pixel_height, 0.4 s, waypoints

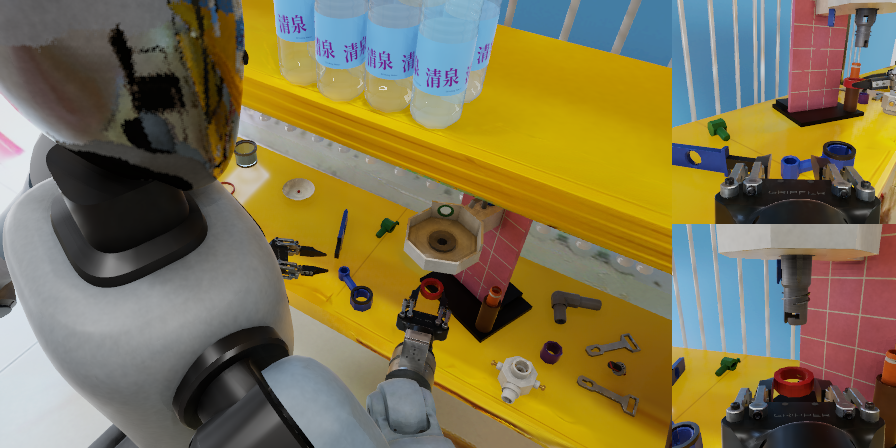R 186 819 620, 30 22 93, 95 0 -31, 44. L -29 868 736, 96 25 8, 9 -1 -100, 44. Camera 924, 0 71 70, 100 0 0

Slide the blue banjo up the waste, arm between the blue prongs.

R431291105500500500489 L338270028500500500494
